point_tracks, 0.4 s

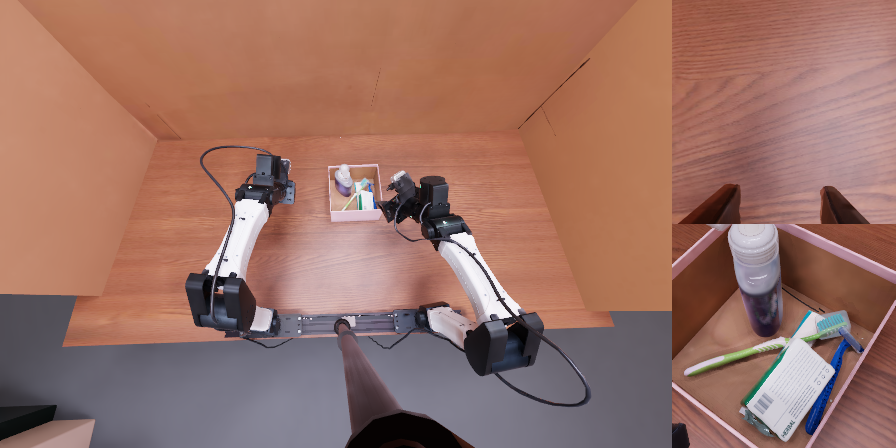R 164 -83 768, -46 -37 81, 80 -57 20, 75. L -168 -111 809, 5 -20 98, 99 10 -3, 30. Camera 894, 0 -33 -94
0: (417.0, 209.7, 0.672)
1: (377.1, 205.7, 0.759)
2: (400.2, 189.0, 0.778)
10: (273.6, 192.7, 0.692)
11: (292.1, 190.6, 0.809)
12: (276.9, 189.2, 0.810)

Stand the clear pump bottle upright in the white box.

0: (418.6, 210.9, 0.667)
1: (378.1, 207.1, 0.754)
2: (400.8, 189.7, 0.773)
10: (273.6, 192.7, 0.692)
11: (292.2, 190.7, 0.809)
12: (276.8, 189.2, 0.810)
